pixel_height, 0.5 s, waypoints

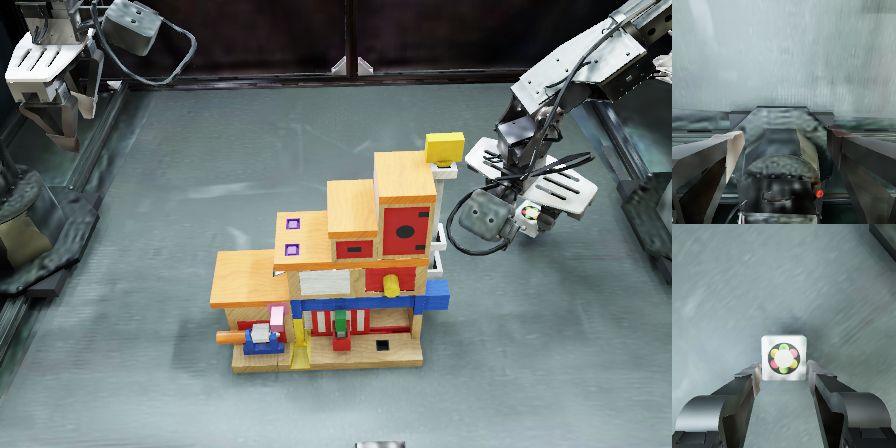R 235 539 559, 17 97 19, 74 1 -68, 37. L -305 377 559, 0 100 0, 0 0 -100, 59. Camera 586, -2 70 72, 100 3 0

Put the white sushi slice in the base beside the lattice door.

R546327076500459499463 L079126209500500500501
